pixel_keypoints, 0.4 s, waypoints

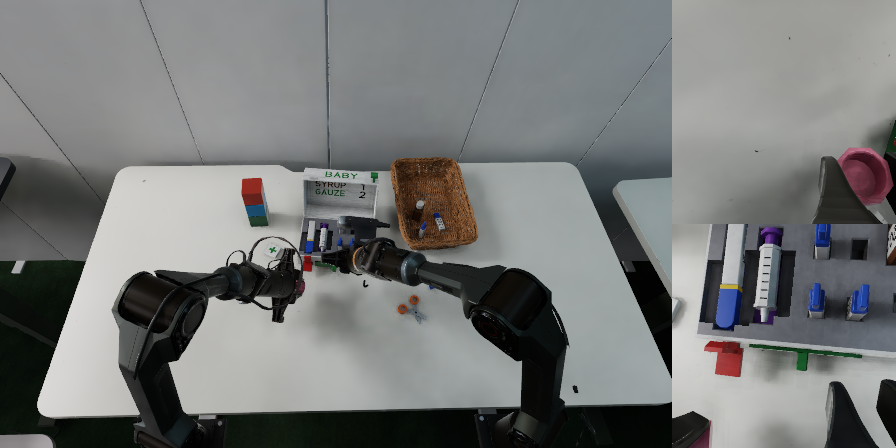R 38 86 976, -19 10 98, 98 10 18, 21. L -93 150 990, 33 18 92, 17 -98 13, 27. Camera 963, 1 -55 -84

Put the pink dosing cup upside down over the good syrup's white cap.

R531566514492557489515566511 L431585494462584486463607480
